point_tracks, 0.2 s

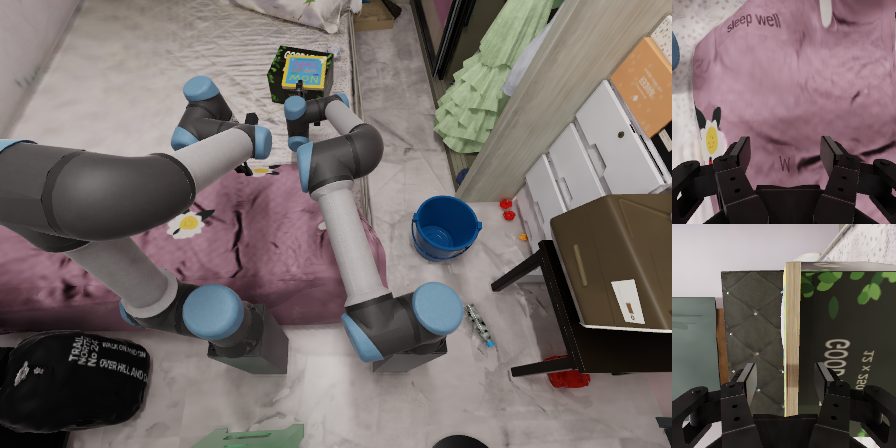R -141 -542 1380, -1 -88 47, 0 47 88, 49. L -267 -188 1063, 20 47 86, -4 88 -47, 60. Camera 1557, 0 -47 -88
0: (300.0, 110.9, 1.323)
1: (300.3, 82.1, 1.349)
2: (301.8, 96.2, 1.410)
10: (232.1, 136.9, 0.960)
11: (248.0, 173.9, 1.045)
12: (252.0, 153.3, 1.082)

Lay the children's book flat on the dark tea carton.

0: (298.9, 119.3, 1.294)
1: (299.2, 89.7, 1.321)
2: (300.7, 103.7, 1.382)
10: (232.1, 136.8, 0.960)
11: (248.0, 173.8, 1.045)
12: (252.1, 153.2, 1.082)
